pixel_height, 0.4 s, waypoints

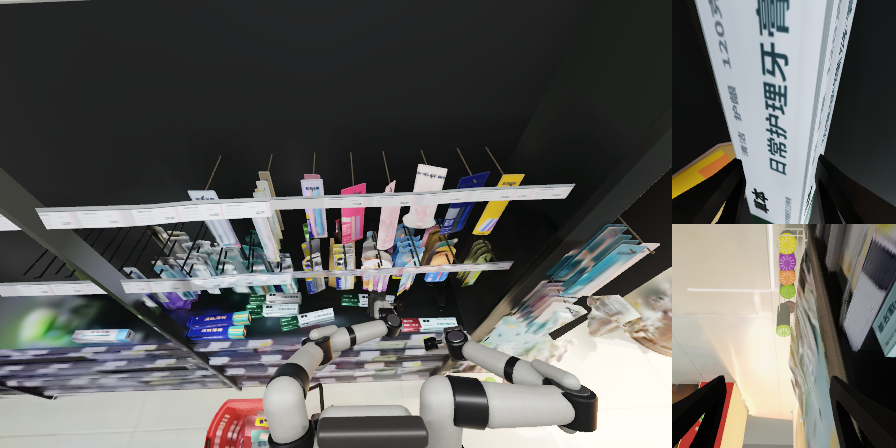R 418 1098 338, 35 94 -2, 0 2 100, 67. L 120 1140 557, -18 81 56, -6 55 -83, 42. Camera 1211, -2 75 66, 100 3 0

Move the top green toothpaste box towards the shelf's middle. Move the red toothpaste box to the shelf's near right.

R464352122502500505501 L386302052501498498494
